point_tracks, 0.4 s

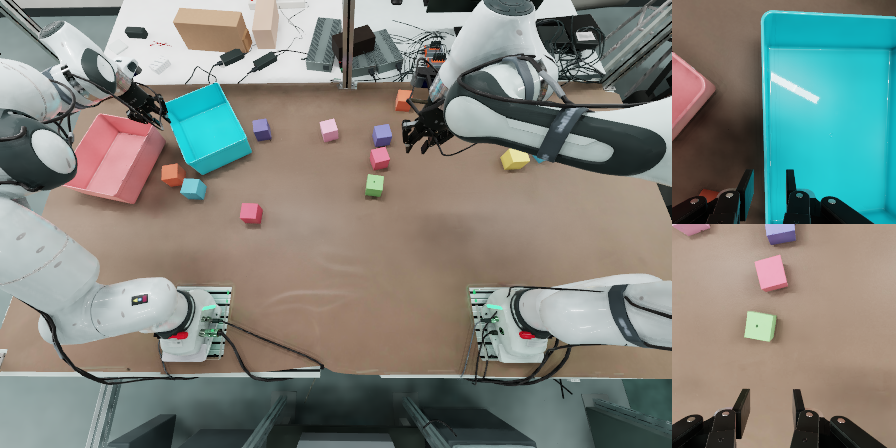R 217 -205 709, -10 33 94, 100 3 9, 39. L -630 -373 953, 13 25 96, 87 -48 1, 30. Camera 938, -2 -32 -95
0: (436.4, 116.7, 0.596)
1: (405.6, 147.6, 0.706)
2: (426.8, 148.9, 0.711)
10: (134.9, 98.3, 0.838)
11: (169.4, 118.4, 0.953)
12: (157.4, 124.9, 0.953)

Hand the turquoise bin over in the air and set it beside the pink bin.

0: (436.4, 116.5, 0.596)
1: (405.5, 147.5, 0.706)
2: (426.8, 148.8, 0.711)
10: (131.4, 96.7, 0.832)
11: (166.0, 118.0, 0.948)
12: (153.8, 124.4, 0.946)
